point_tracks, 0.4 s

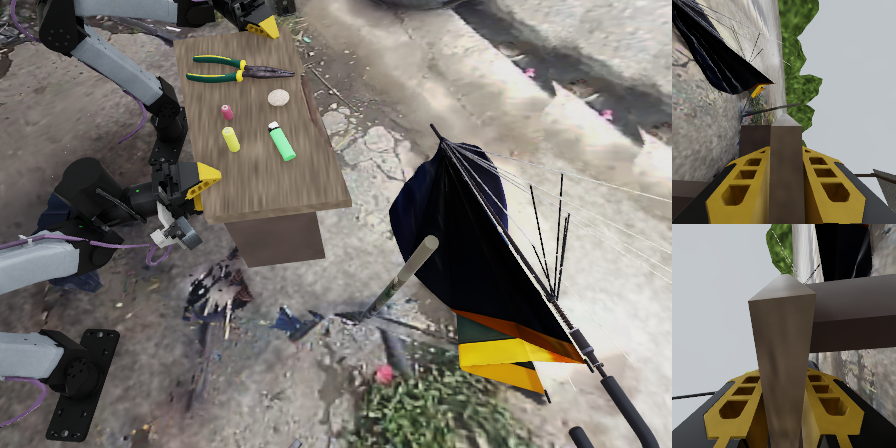R -196 -69 727, 97 -25 6, 7 45 89, 22. L -120 -362 870, 67 64 -37, -7 -45 -89, 22. Camera 843, -4 -53 -85
0: (144.8, 200.6, 0.720)
1: (212.8, 175.2, 0.708)
2: (220.7, 188.9, 0.746)
10: (239.3, 11.9, 0.915)
11: (273.1, 31.1, 0.851)
12: (277.1, 48.6, 0.888)

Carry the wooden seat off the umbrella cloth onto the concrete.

0: (148.3, 212.8, 0.748)
1: (217.9, 195.1, 0.753)
2: (220.5, 201.1, 0.771)
10: (242.5, 28.6, 0.946)
11: (276.5, 55.2, 0.897)
12: (277.6, 62.8, 0.915)
